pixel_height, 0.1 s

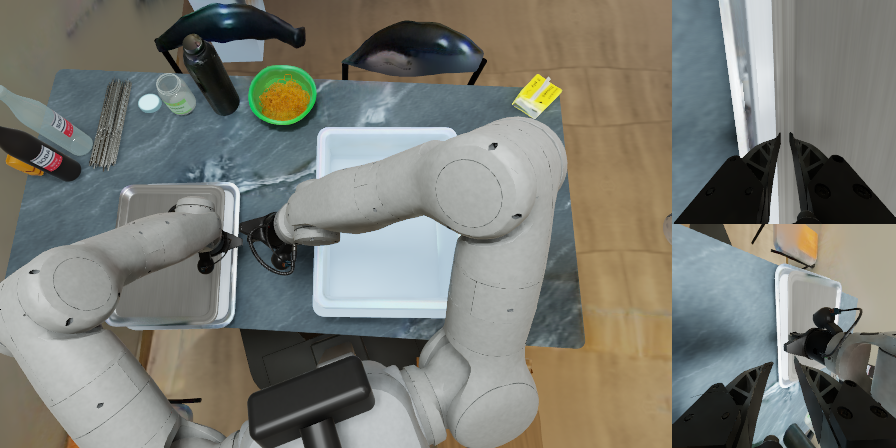R -187 797 163, -57 82 0, -82 -57 0, 34. L -328 949 170, -14 99 0, -99 -14 -1, 15. Camera 970, -1 97 24, 100 2 0

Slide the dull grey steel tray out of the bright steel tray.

R258240173500500500501 L218249020500500500485
